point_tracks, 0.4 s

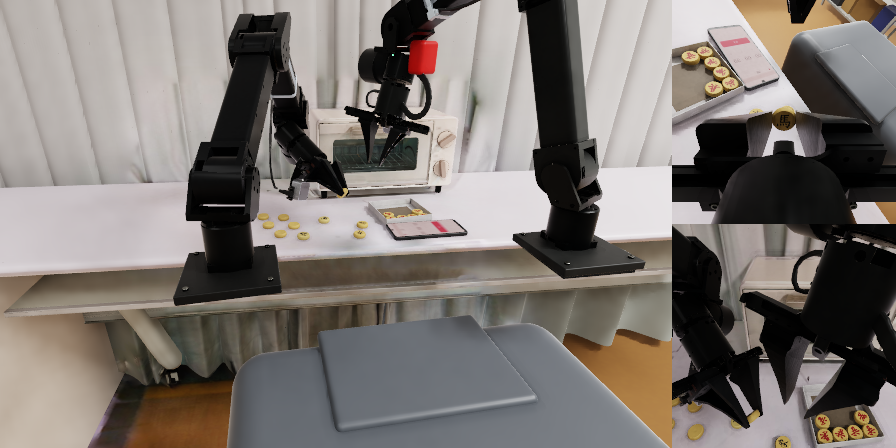R 79 -131 780, -25 94 23, -90 -31 29, 22. L 13 -71 829, 66 72 -23, -42 9 -90, 25. Camera 352, 0 -92 -40
0: (392.7, 97.1, 0.752)
1: (385.5, 161.1, 0.774)
2: (365.7, 155.4, 0.786)
10: (306.0, 152.1, 0.857)
11: (337.9, 190.5, 0.809)
12: (346.4, 190.3, 0.850)

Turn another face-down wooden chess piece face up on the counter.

0: (392.8, 96.2, 0.752)
1: (385.8, 160.3, 0.774)
2: (365.5, 154.5, 0.787)
10: (302.5, 148.3, 0.845)
11: (308.6, 204.1, 0.862)
12: (311.2, 200.4, 0.894)
